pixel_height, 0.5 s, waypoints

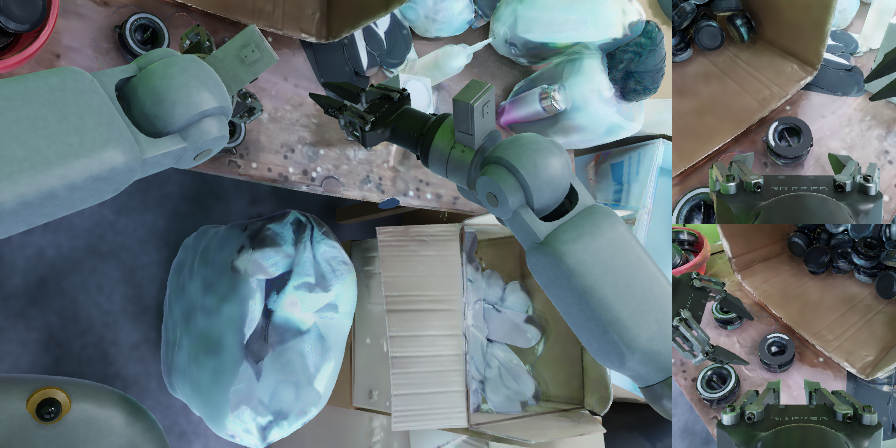R 448 746 298, -43 77 47, 74 0 68, 25. L 340 791 322, 49 74 46, 69 0 -73, 82. Camera 858, 53 84 14, 85 -53 0

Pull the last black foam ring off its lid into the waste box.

R308070110500493500501 L230068067500500500501
